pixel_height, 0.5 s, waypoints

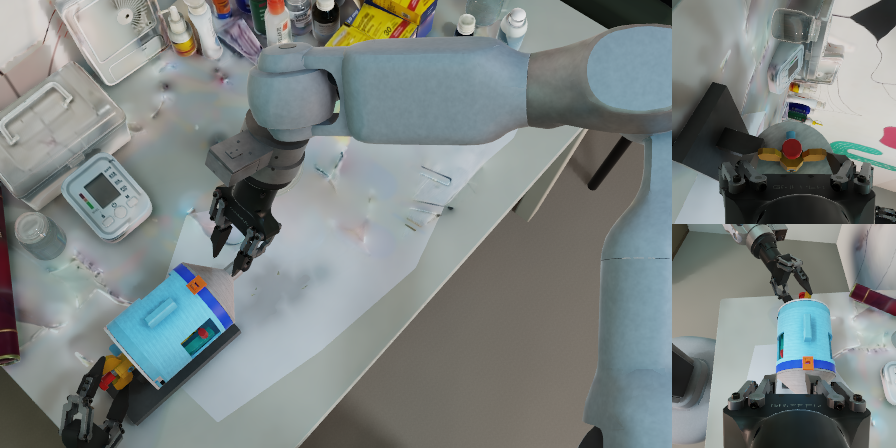R -143 1021 330, -34 87 -36, -69 3 72, 34. L -313 1158 211, 23 17 96, -20 -95 22, 81. Camera 1280, 0 94 35, 100 0 0

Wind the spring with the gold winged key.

R226262259500500500501 L114373120500500500491
